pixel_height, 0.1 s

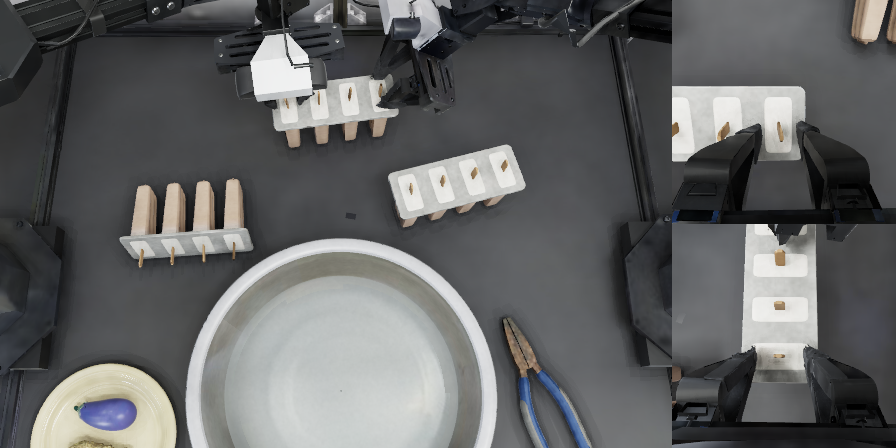R 53 686 406, -62 78 -8, -13 0 99, 37. L -69 684 387, 3 97 -24, -99 -1 -14, 27. Camera 795, -1 95 30, 100 1 0

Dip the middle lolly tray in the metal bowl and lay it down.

R381087108500500500463 L287100110499500500473
